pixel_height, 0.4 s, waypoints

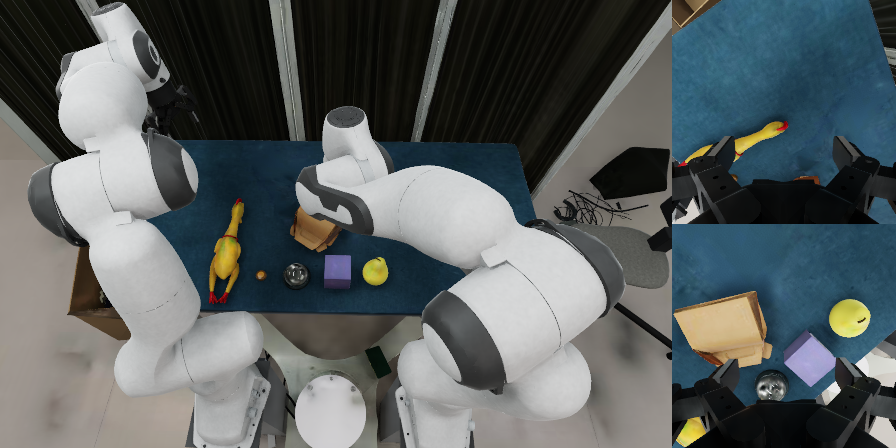R 12 866 544, 0 100 -1, 69 0 -73, 85. L -416 813 774, 17 98 -9, 52 -1 85, 85. Camera 1090, -1 86 51, 100 1 0

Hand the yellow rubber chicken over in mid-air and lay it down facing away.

done
